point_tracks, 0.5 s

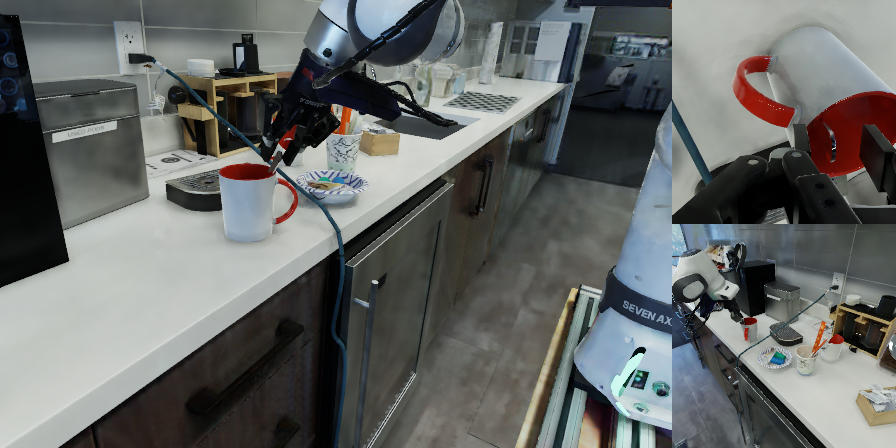R -90 -108 716, -49 72 49, -76 -7 -65, 36. Camera 338, 6 -91 -40
0: (313.8, 88.5, 0.656)
1: (293.0, 157.9, 0.734)
2: (262.9, 151.9, 0.697)

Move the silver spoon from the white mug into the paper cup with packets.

0: (314.4, 88.4, 0.658)
1: (293.8, 157.4, 0.736)
2: (263.9, 151.7, 0.700)
